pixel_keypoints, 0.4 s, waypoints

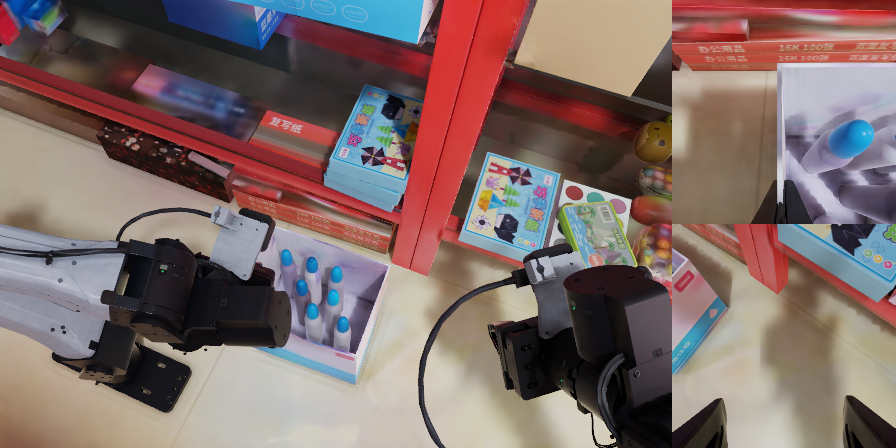R 200 109 604, -17 -15 97, 96 -24 14, 57. L -109 60 744, 24 -22 95, 94 28 -17, 2. Camera 811, 0 -49 -87

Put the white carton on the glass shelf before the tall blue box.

R750716500648665500717636501 L373603468424559471412554471
